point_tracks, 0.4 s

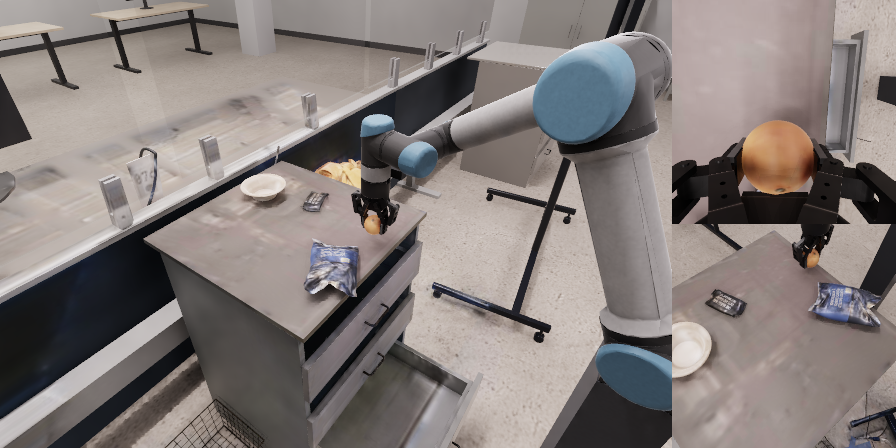R 104 4 1090, 3 81 58, 80 33 -50, 46. Camera 1511, -2 -81 -59
0: (375.3, 187.7, 1.020)
1: (364.1, 221.7, 1.106)
2: (384.4, 229.7, 1.073)

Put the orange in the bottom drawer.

0: (409.1, 173.6, 0.936)
1: (396.4, 212.3, 1.019)
2: (413.9, 218.7, 0.994)
